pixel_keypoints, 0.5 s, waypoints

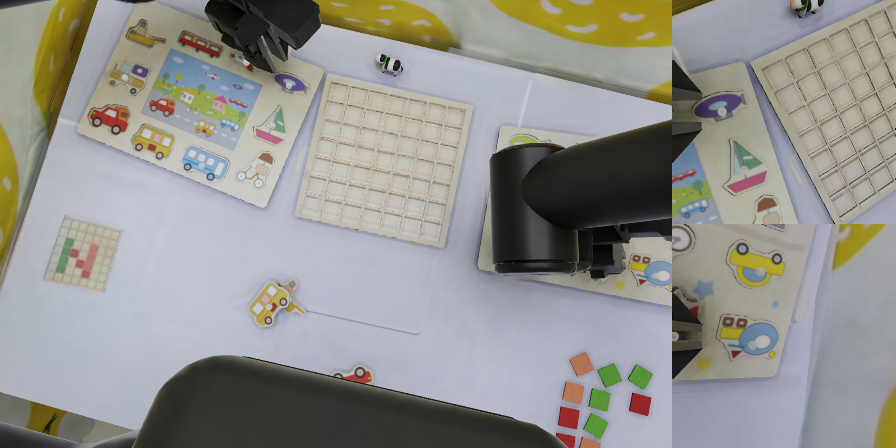R 376 48 782, 60 30 74, -12 95 -29, 7. L -89 -230 789, 21 33 92, -65 75 -12, 17. Camera 821, 0 -16 -99

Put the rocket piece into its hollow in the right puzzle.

R746513512771540509771562512 L404159498425266498445235499
